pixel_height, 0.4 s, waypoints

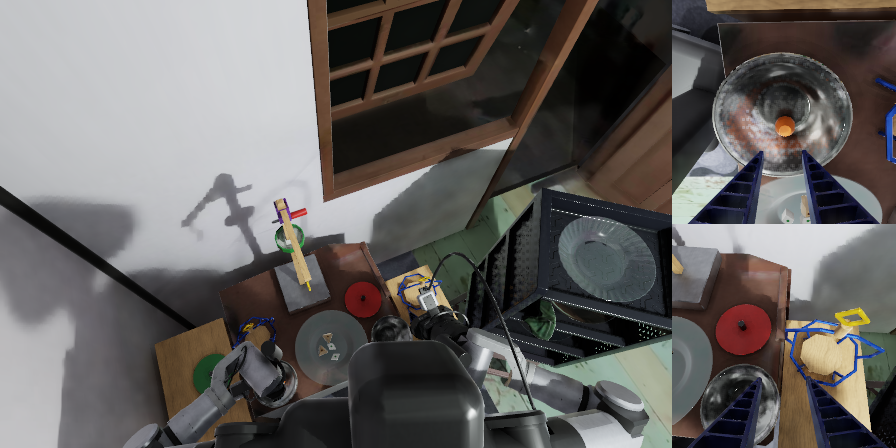R 217 1148 312, -32 71 63, 89 0 46, 41. L -192 1266 131, 1 100 -1, -39 1 92, 36. Camera 1342, -1 89 46, 100 1 0

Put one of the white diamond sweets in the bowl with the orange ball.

R416309193500500500501 L288359111478467495501
